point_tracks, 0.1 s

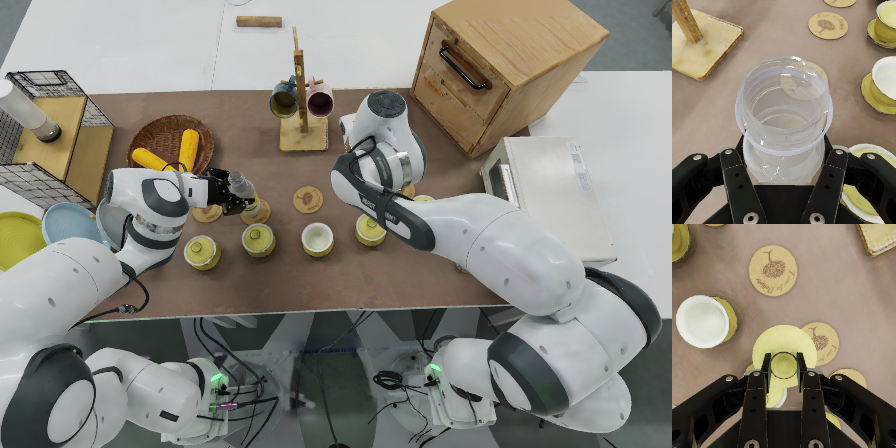R 38 -108 960, -15 30 94, 44 -83 34, 28. L -248 -88 1005, 62 -4 78, 47 82 -33, 63. Camera 1025, 0 -38 -92
0: (359.9, 162.2, 0.847)
1: (346.3, 190.5, 0.952)
2: (354.1, 176.0, 0.968)
10: (208.0, 191.0, 0.912)
11: (252.6, 204.3, 0.992)
12: (241.1, 180.8, 1.019)

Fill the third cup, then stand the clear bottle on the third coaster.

0: (359.9, 162.2, 0.847)
1: (348.6, 186.2, 0.957)
2: (351.9, 180.2, 0.963)
10: (208.0, 190.9, 0.909)
11: (250.1, 198.6, 0.996)
12: (244.1, 186.5, 1.010)
